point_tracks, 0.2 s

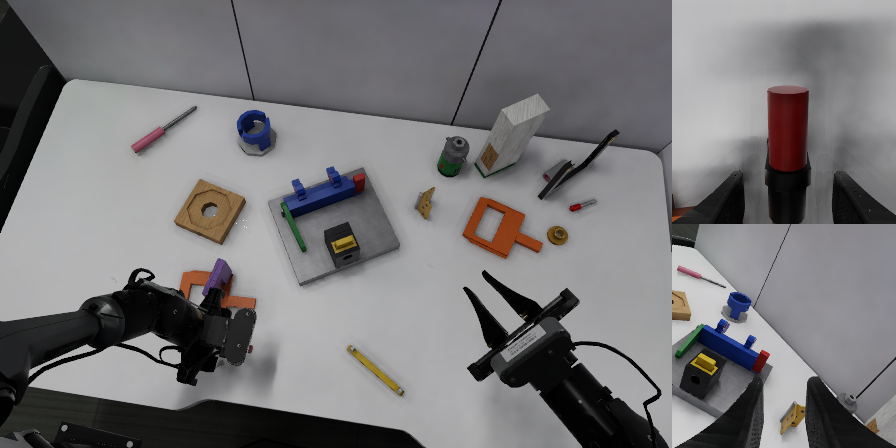R 176 79 620, -52 -69 50, 73 -66 -16, 21. L -185 198 835, 20 42 88, -23 90 -38, 46. Camera 870, 0 -38 -92
0: (554.5, 372.4, 0.560)
1: (468.7, 300.1, 0.624)
2: (495.1, 278.3, 0.617)
10: (188.7, 327.5, 0.729)
11: (215.8, 365.8, 0.822)
12: (228.4, 325.9, 0.847)

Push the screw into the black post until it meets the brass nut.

0: (554.5, 372.4, 0.560)
1: (468.8, 300.1, 0.624)
2: (495.0, 278.4, 0.617)
10: (190.3, 328.4, 0.729)
11: (217.6, 366.9, 0.822)
12: (230.1, 326.6, 0.848)
